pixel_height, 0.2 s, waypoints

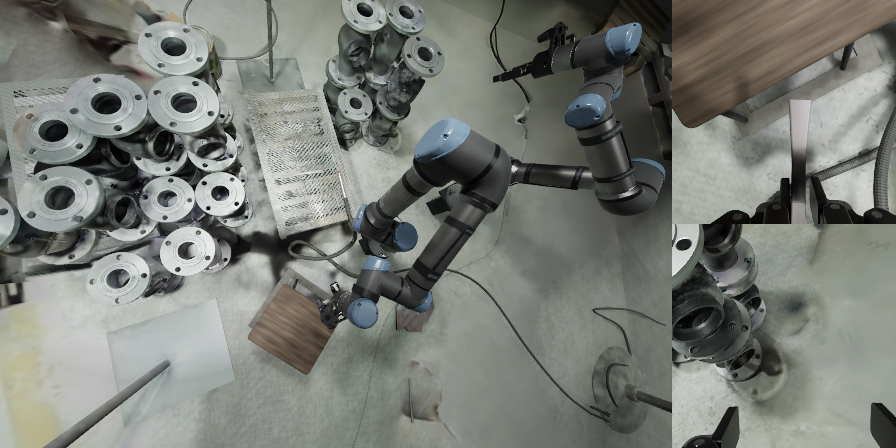R 785 578 701, -23 88 41, 88 1 48, 88. L 206 880 -137, 0 100 0, -48 0 88, 17. Camera 1172, 22 96 17, 97 -22 0

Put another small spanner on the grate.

L321271292500508500483
